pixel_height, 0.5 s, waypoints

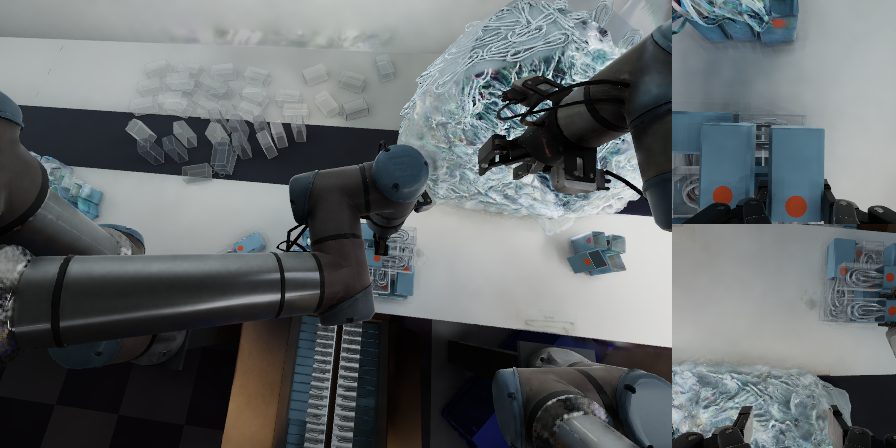R 275 498 261, -12 98 13, -98 -14 11, 62. L 66 663 189, 0 100 0, 11 0 99, 42. Camera 754, -5 95 31, 100 6 0

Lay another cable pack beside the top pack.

R500170256500500500501 L379234081500501500513
